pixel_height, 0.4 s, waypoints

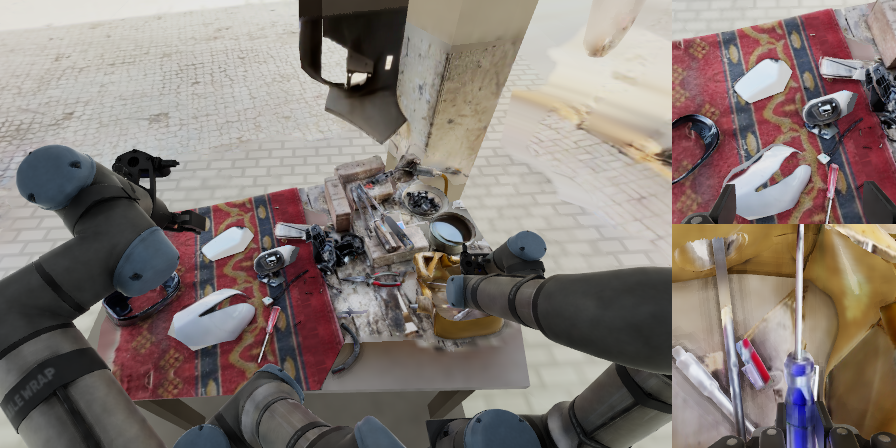R 417 921 531, -9 97 22, 8 -21 97, 22. L -324 527 431, -1 89 46, 100 -1 4, 87. Camera 1000, 0 76 65, 100 0 0

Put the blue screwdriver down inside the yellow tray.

R468290040500500500481 L178231474500500500501
